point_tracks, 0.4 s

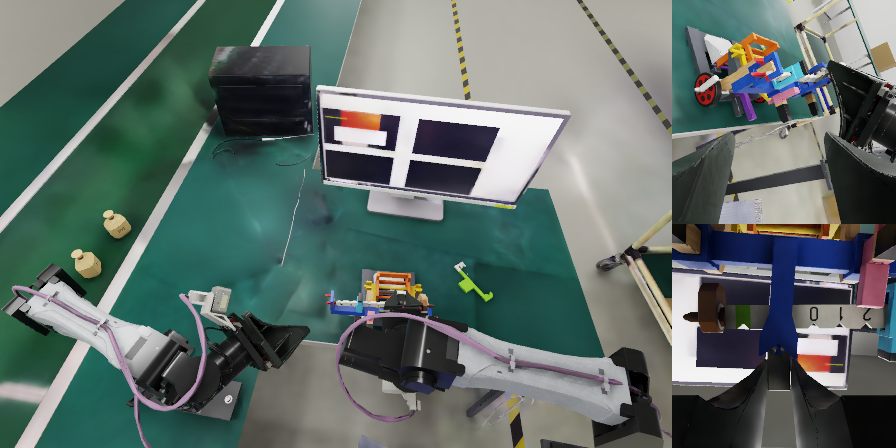R 122 140 699, 10 -16 98, -100 -1 10, 17. L -77 187 668, 66 -53 53, 50 -21 -84, 67. Camera 869, 0 -61 -79
0: (406.9, 326.8, 0.581)
1: (411.3, 299.3, 0.697)
2: (391.4, 298.7, 0.700)
10: (238.6, 379.6, 0.605)
11: (302.9, 329.8, 0.632)
12: (283.3, 328.6, 0.705)

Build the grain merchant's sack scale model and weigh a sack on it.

0: (407.0, 327.1, 0.579)
1: (414.0, 299.5, 0.694)
2: (388.7, 298.8, 0.699)
10: (238.5, 379.6, 0.605)
11: (302.8, 329.8, 0.632)
12: (283.2, 328.5, 0.705)
